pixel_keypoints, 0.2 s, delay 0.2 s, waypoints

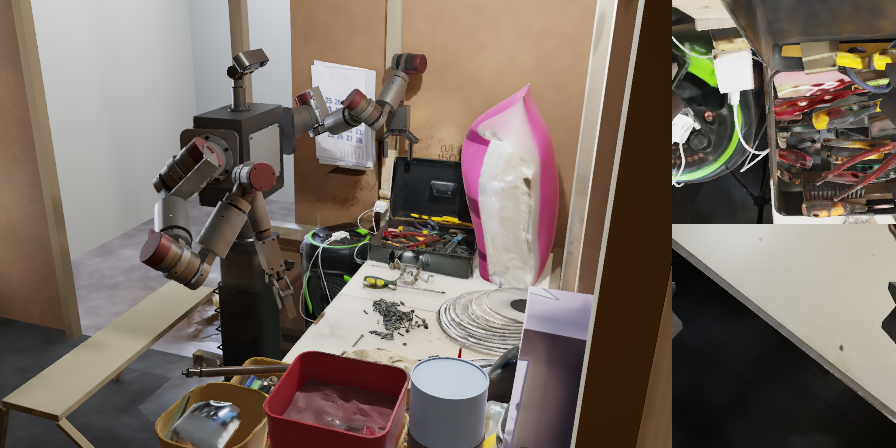R -118 219 1559, 26 94 22, 33 12 -93, 83. L 227 -235 2340, 3 93 36, 92 11 -38, 82. Camera 881, 0 -94 -34

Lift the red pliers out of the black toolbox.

R438565499448625499459641499 L582382475597431465573431475
